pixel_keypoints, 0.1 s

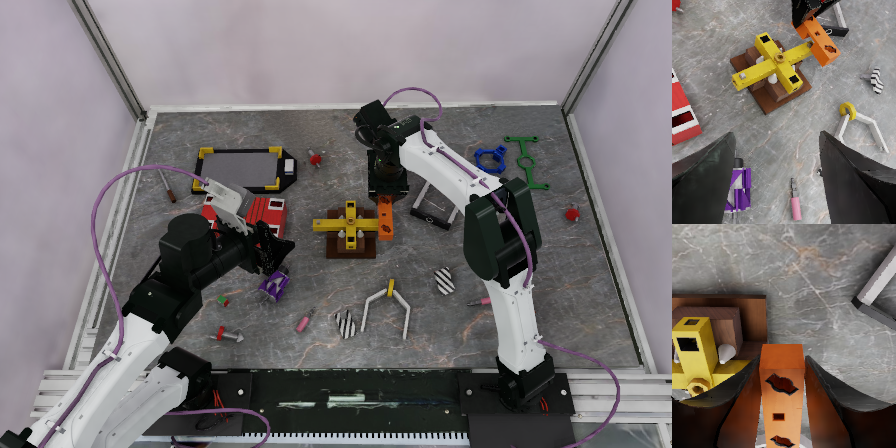R 107 -59 1034, 1 20 98, 100 0 -1, 29. L -109 25 851, 63 -47 62, 77 33 -54, 59. Camera 956, -3 -50 -86

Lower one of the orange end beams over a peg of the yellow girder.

R553439506540463505556463505 L389573500457533498424509502
